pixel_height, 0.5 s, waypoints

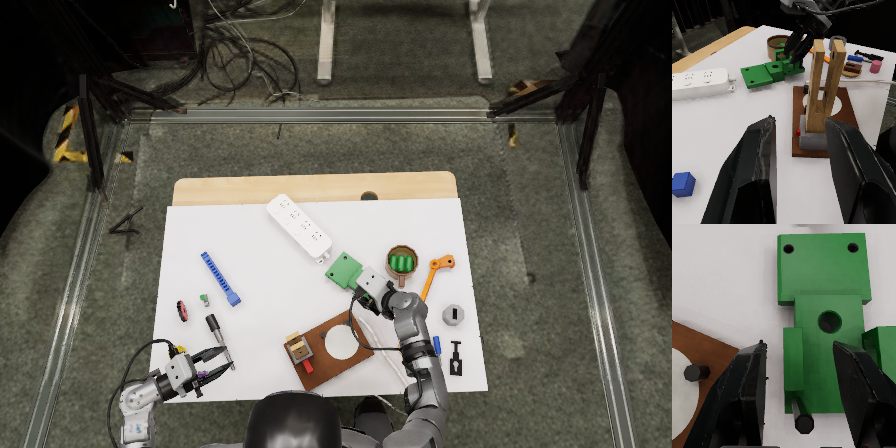R 61 1110 285, -51 76 40, 63 1 78, 37. L -229 978 118, 84 25 49, 51 0 -86, 27. Camera 1196, -1 92 38, 100 1 0

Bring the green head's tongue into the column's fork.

R359291068499500500501 L225357218500500500499
